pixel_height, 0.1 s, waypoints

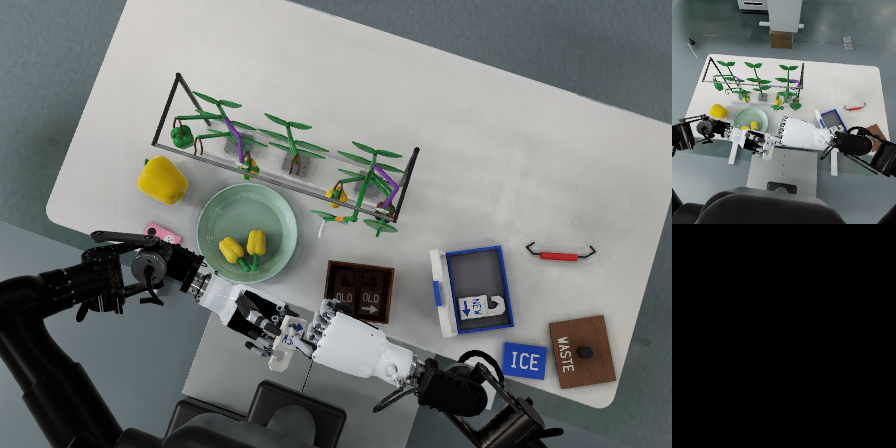R -42 1206 -6, -70 70 15, -68 -71 16, 48, tips -27 111 188, -31 179 207, -38 125 157, -59 130 148, -79 136 140. L -76 1238 -10, 62 -67 -40, 68 72 -15, 41, tips 9 109 197, 11 184 203, 23 127 151, 45 133 146, 66 138 140. Camera 1560, 0 99 13, 100 0 0

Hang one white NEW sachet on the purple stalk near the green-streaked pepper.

R318332365500501500507t500501500i500500500 L288334322499500501484t500500500i500500500
